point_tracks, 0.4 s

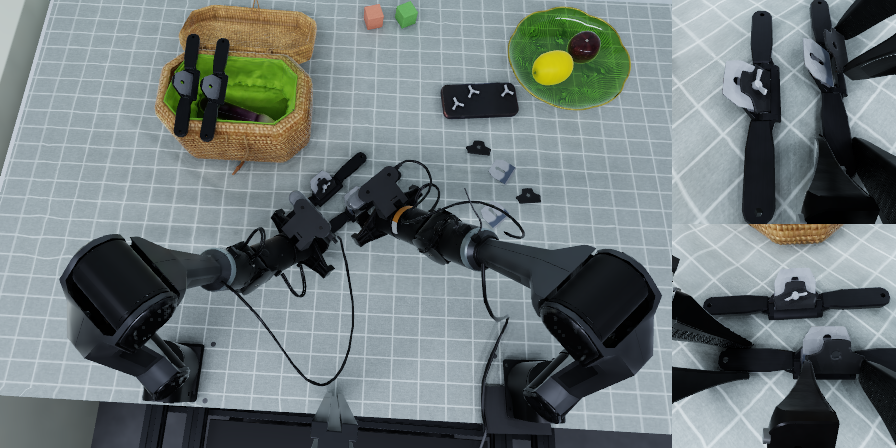R 58 -33 894, -42 -24 88, 76 -62 19, 42. L -21 17 900, 53 -22 82, 66 72 -23, 24. Camera 878, 0 -30 -95
0: (402.5, 221.6, 0.788)
1: (354.9, 216.6, 0.888)
2: (380.1, 195.8, 0.899)
10: (285.0, 249.9, 0.801)
11: (332.1, 241.4, 0.895)
12: (316.9, 224.5, 0.905)

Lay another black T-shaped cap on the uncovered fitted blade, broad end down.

0: (398.3, 221.6, 0.798)
1: (351.9, 215.6, 0.897)
2: (375.3, 196.1, 0.908)
10: (285.1, 250.0, 0.801)
11: (328.1, 236.9, 0.898)
12: (321.0, 229.0, 0.902)
